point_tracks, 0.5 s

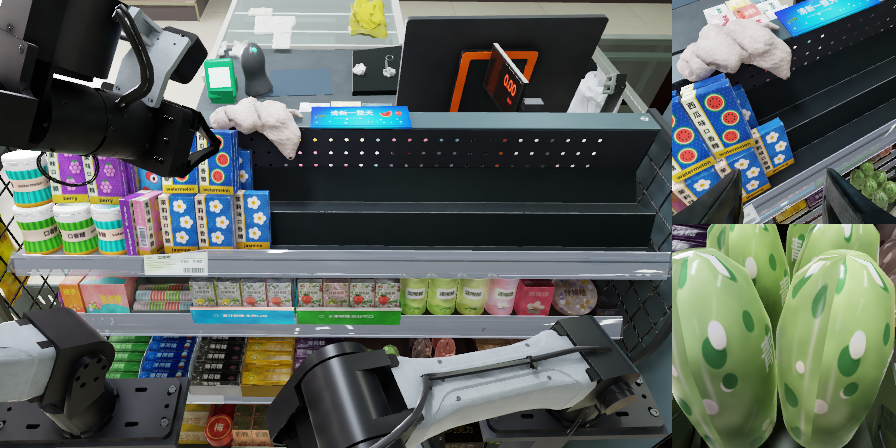R 94 321 787, -12 -11 99, 99 -13 10, 84. L -156 -94 521, 37 -6 93, 88 35 -33, 41. Camera 566, 1 -69 -72
0: (412.5, 459.9, 0.669)
1: (362.0, 421.9, 0.782)
2: (422.8, 411.3, 0.793)
10: (105.0, 124.0, 0.410)
11: (216.6, 146.9, 0.511)
12: (173.2, 130.8, 0.531)

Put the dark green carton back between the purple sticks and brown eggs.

0: (390.1, 439.1, 0.723)
1: (347.5, 396.7, 0.835)
2: (403.4, 390.8, 0.844)
10: (105.0, 123.9, 0.410)
11: (216.3, 146.6, 0.511)
12: (173.5, 130.8, 0.531)
